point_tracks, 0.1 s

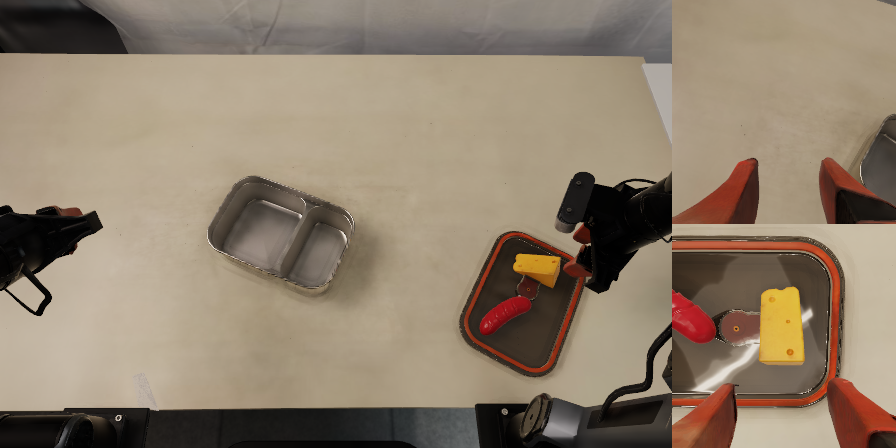R 354 41 683, -15 38 91, 48 -78 40, 52. L -326 -1 550, -2 -30 95, 96 -28 -7, 33. Camera 738, 0 -45 -90
0: (640.9, 220.4, 0.573)
1: (572.7, 272.7, 0.668)
2: (586.0, 233.0, 0.697)
10: (-13.6, 260.8, 0.436)
11: (78.2, 216.4, 0.548)
12: (36.9, 229.0, 0.552)

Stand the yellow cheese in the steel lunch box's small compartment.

0: (603.0, 225.7, 0.613)
1: (553.6, 279.3, 0.706)
2: (566.7, 241.2, 0.735)
10: (-13.7, 260.6, 0.436)
11: (78.9, 216.2, 0.548)
12: (36.3, 229.2, 0.552)
